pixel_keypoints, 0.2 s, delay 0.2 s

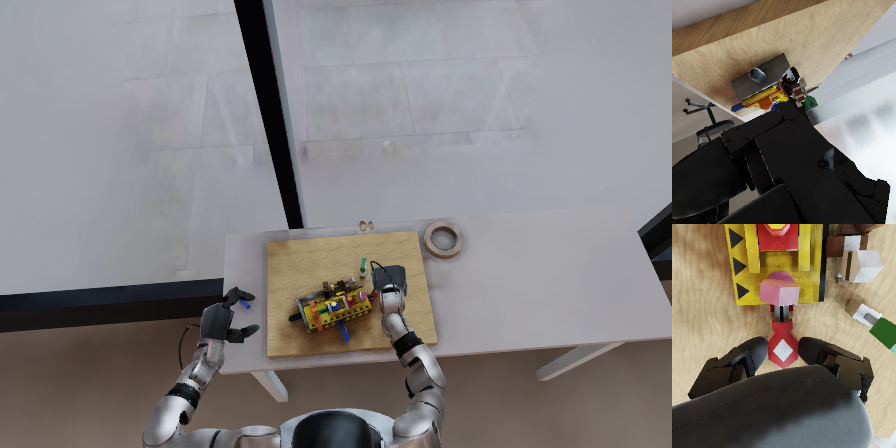R 125 179 1183, 4 49 87, -30 -83 48, 27, tips -12 59 127, -12 94 124, -47 34 57. L -196 207 1061, 88 -9 47, -15 -99 8, 54, tips 30 44 122, 32 108 127, 51 33 44. Camera 1173, -2 -49 -87

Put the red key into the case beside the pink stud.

R549576501547607506544598495i500501500 L366645500415605500419656500t500501500i500499500
